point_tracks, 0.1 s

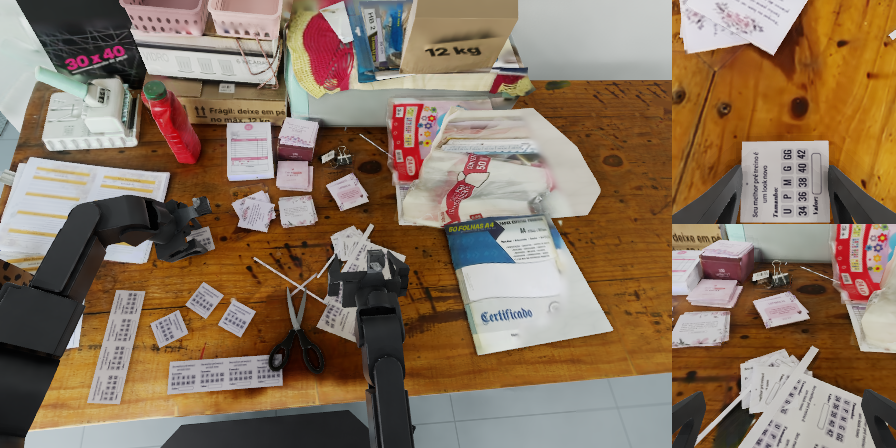R 52 66 804, -11 -66 74, 99 -5 11, 99. L -284 31 862, 40 24 88, 35 85 -39, 54. Camera 821, 8 -44 -89
0: (374.2, 308.7, 0.715)
1: (332.3, 260.2, 0.798)
2: (393.1, 256.6, 0.810)
10: (152.8, 225.2, 0.756)
11: (202.6, 254.5, 0.847)
12: (194.8, 223.7, 0.876)

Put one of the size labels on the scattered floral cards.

0: (373.8, 307.9, 0.713)
1: (331.8, 259.4, 0.796)
2: (392.8, 255.8, 0.809)
10: (152.9, 225.2, 0.757)
11: (202.3, 252.6, 0.850)
12: (194.9, 225.0, 0.876)
